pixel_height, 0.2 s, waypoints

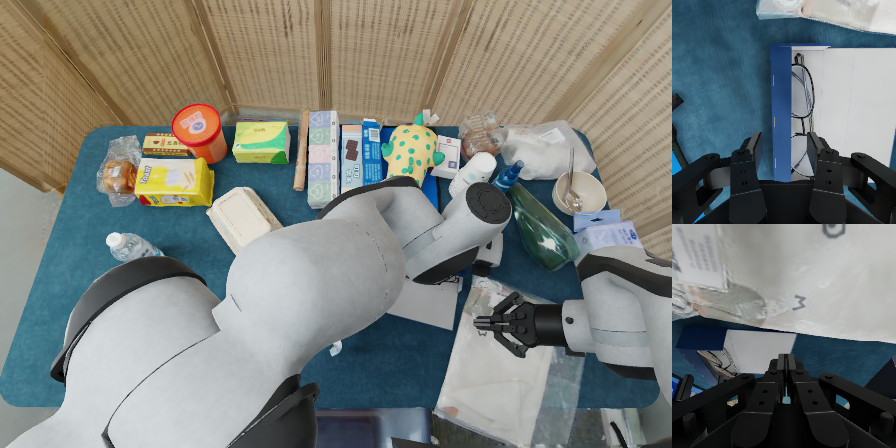R 307 775 82, -69 72 10, -14 0 -99, 1. L 211 792 217, -2 100 1, -26 0 -96, 40. Camera 845, 0 93 37, 100 0 0

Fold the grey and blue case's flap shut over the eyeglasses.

R484323070500500500499 L433262045499501498499
